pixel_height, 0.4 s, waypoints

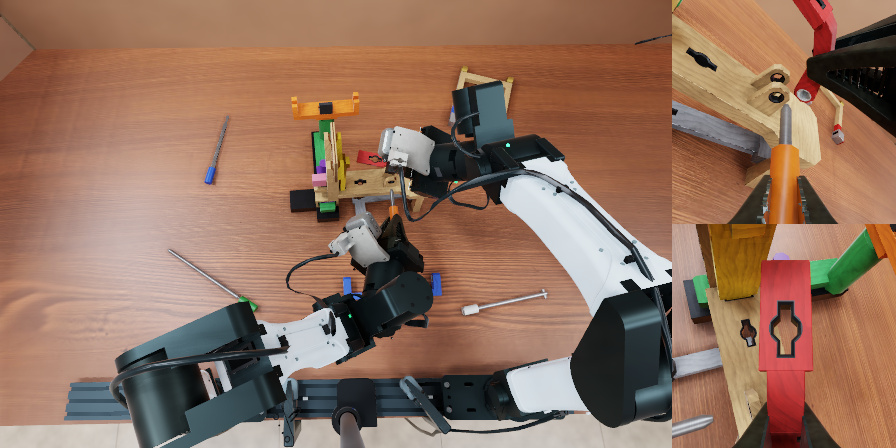R 106 641 313, -57 76 32, 20 -24 95, 13. L 97 665 220, 22 29 93, 71 -70 5, 13. Camera 787, 0 95 31, 100 0 0

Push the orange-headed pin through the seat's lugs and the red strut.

R398166146500500500487 L396222107501498500488
